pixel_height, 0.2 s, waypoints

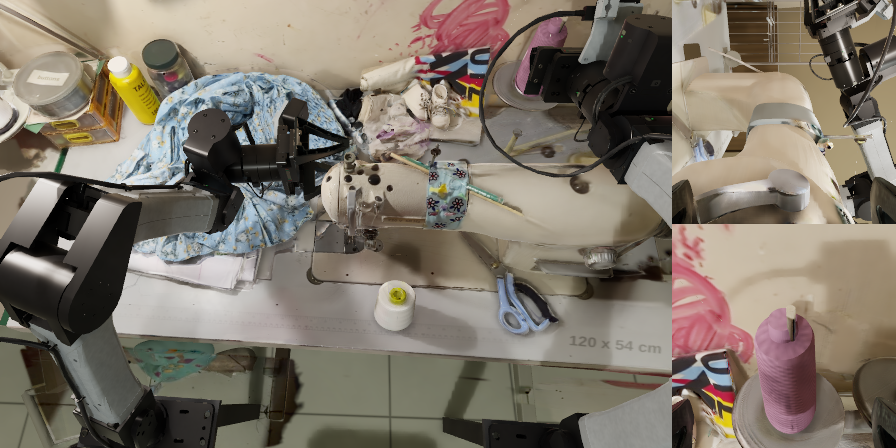R 324 496 471, 4 42 91, 100 1 -4, 89. L -12 552 332, 100 0 2, 0 -100 1, 87. Camera 723, -3 92 38, 100 3 0

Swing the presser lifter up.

R579050261501500500501 L343160164498501500499
